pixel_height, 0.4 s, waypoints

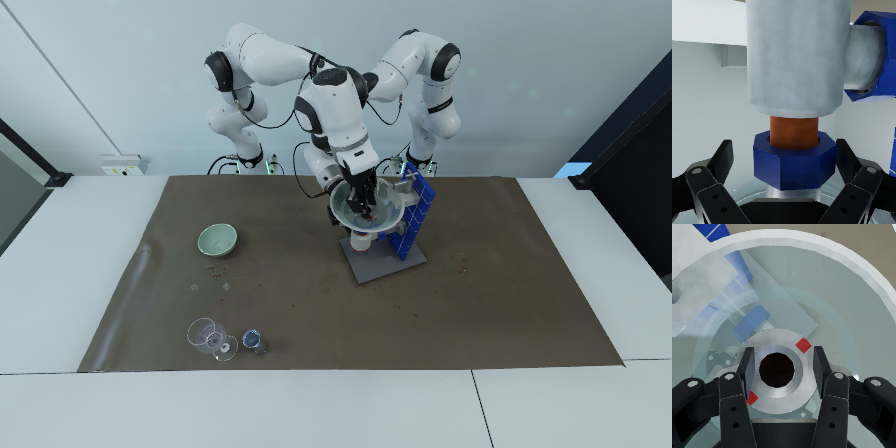R 101 569 468, 32 93 -17, -43 -2 -90, 50. L 94 650 463, 48 14 -87, 87 0 49, 88. Camera 878, 2 81 59, 100 -2 0

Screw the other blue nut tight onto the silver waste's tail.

R366212282503500502501 L365225228500505500499
